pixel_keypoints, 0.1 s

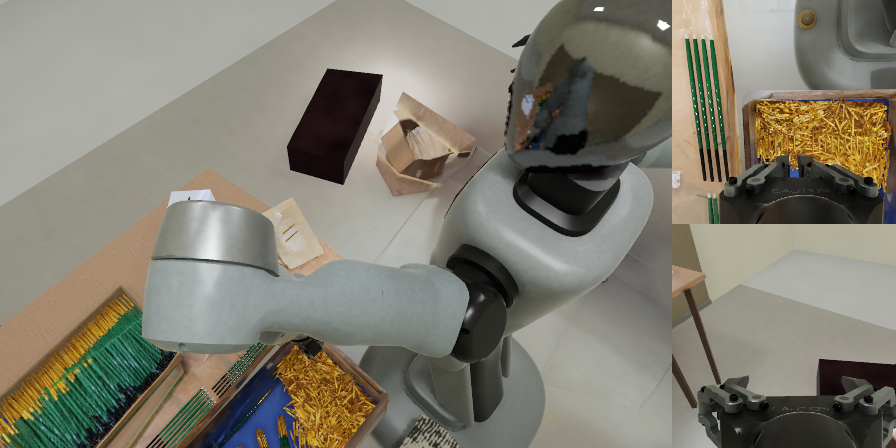R 461 -434 1137, -79 13 59, 24 -84 49, 101. L -67 275 944, 0 51 86, 73 59 -35, 11. Camera 1163, 0 -52 -86

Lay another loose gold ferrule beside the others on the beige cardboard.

L470682522476709521470697518
